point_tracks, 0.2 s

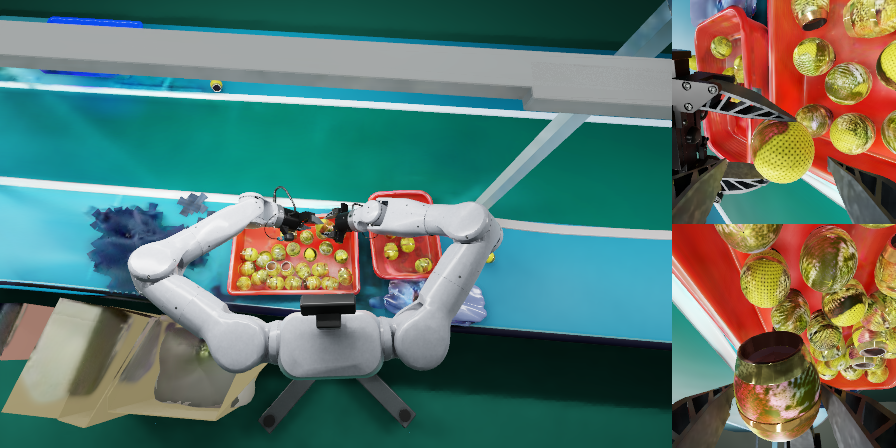R -42 8 1219, -71 14 69, -14 93 -33, 54. L -73 -1 1192, 74 17 65, -67 26 70, 68. Camera 1310, -1 -34 -94
0: (348.9, 221.3, 1.136)
1: (325.9, 216.7, 1.231)
2: (322.7, 236.1, 1.206)
10: (286.3, 217.7, 1.114)
11: (307.3, 227.0, 1.223)
12: (323.1, 220.5, 1.161)

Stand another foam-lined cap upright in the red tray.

0: (348.9, 221.3, 1.136)
1: (325.3, 220.4, 1.226)
2: (323.4, 232.2, 1.211)
10: (292.7, 219.8, 1.137)
11: (313.3, 229.1, 1.244)
12: (328.7, 222.8, 1.182)
